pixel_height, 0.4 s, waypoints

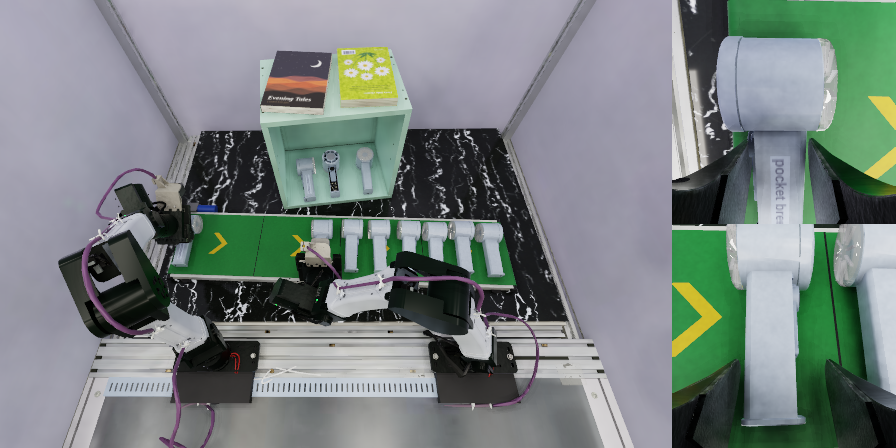R -47 802 360, 7 31 95, 100 -4 -6, 58. L -439 797 431, 1 82 57, 100 0 -2, 37. Camera 853, -1 86 51, 100 1 0

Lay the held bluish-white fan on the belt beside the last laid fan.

R311244135506475497501 L189231120484488476463
